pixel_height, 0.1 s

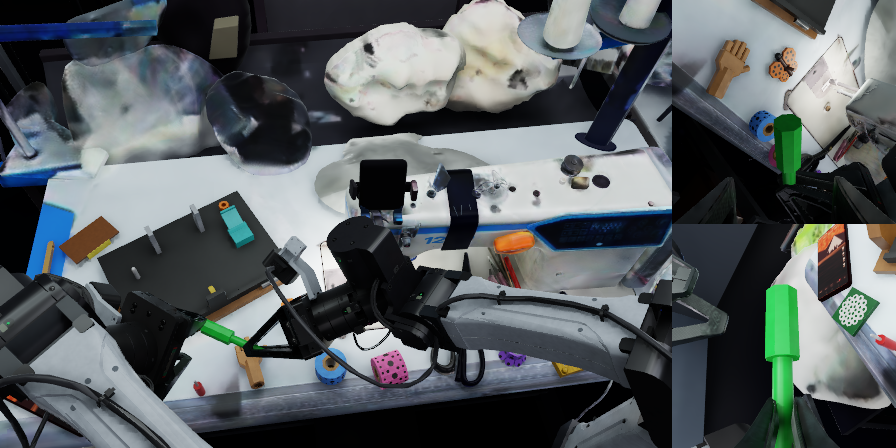R -98 631 268, -91 35 -24, 16 80 57, 9. L -171 587 257, 34 80 49, 38 -60 70, 47. Camera 820, 0 81 58, 100 0 0

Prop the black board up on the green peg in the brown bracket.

R254349189504497503491 L190340230500500499501
